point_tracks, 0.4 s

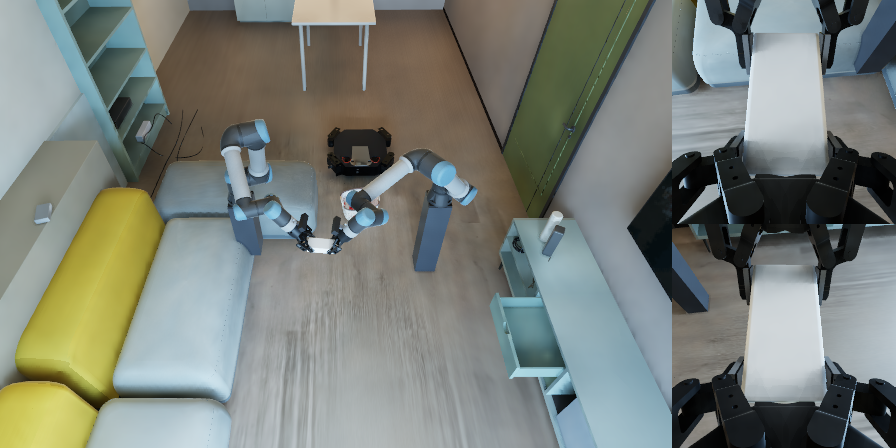R -112 97 2061, 61 58 55, -11 74 -66, 62. L -26 106 2056, -56 49 67, 12 -75 65, 62. Camera 2311, 0 -67 -74
0: (296.1, 230.1, 1.995)
1: (313.9, 237.7, 2.088)
2: (311.3, 251.0, 2.034)
10: (344.9, 234.3, 1.976)
11: (331.5, 239.6, 2.082)
12: (329.4, 253.1, 2.029)

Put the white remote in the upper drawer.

0: (296.1, 230.1, 1.995)
1: (314.2, 236.0, 2.095)
2: (311.0, 253.0, 2.026)
10: (344.9, 234.4, 1.976)
11: (331.0, 242.9, 2.069)
12: (329.9, 249.8, 2.042)
